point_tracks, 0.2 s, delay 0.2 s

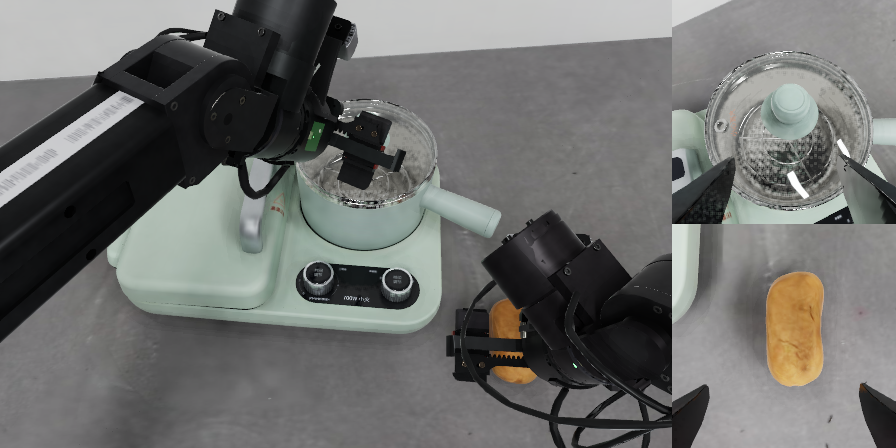R 181 125 548, 3 25 97, 100 5 -4, 87. L 1 -83 551, 34 -6 94, 87 39 -29, 58. Camera 607, 0 -59 -81
0: (572.0, 349.0, 0.432)
1: (468.9, 350.9, 0.550)
2: (582.1, 357.7, 0.546)
10: (283.3, 125.7, 0.438)
11: (372.9, 152.0, 0.539)
12: (301.8, 124.0, 0.562)

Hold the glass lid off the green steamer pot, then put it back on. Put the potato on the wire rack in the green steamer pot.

0: (572.0, 349.2, 0.432)
1: (469.0, 351.1, 0.550)
2: (582.3, 358.1, 0.546)
10: (291.7, 111.3, 0.438)
11: (380.1, 140.5, 0.538)
12: (309.8, 112.1, 0.561)
